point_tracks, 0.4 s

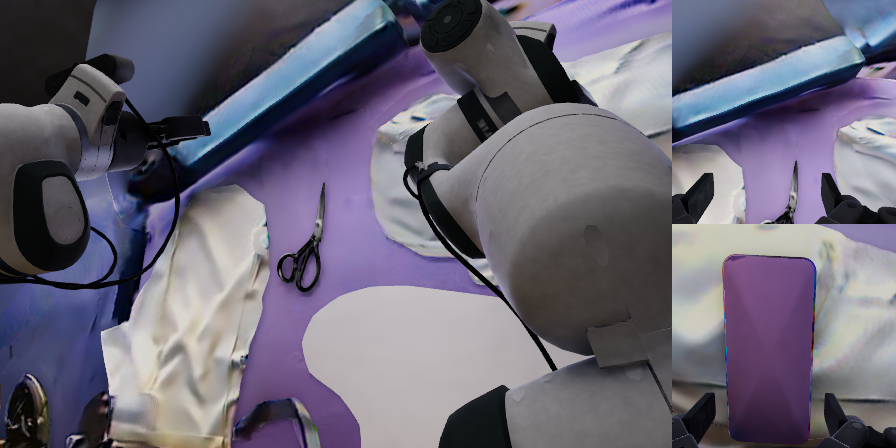R 315 -116 832, 58 23 78, 77 -48 -43, 89. L -222 -129 835, 42 -18 89, 88 -15 -44, 89. Camera 893, -47 -30 -83
0: (525.3, 113.1, 0.738)
1: (518.1, 163.9, 0.855)
2: (587.6, 123.7, 0.808)
10: (123.1, 140.3, 0.728)
11: (213.7, 127.8, 0.811)
12: (156.7, 143.9, 0.859)

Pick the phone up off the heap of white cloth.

0: (526.9, 116.4, 0.748)
1: (520.9, 165.4, 0.865)
2: (586.9, 127.5, 0.819)
10: (123.0, 140.3, 0.728)
11: (213.7, 127.8, 0.811)
12: (156.7, 143.8, 0.859)
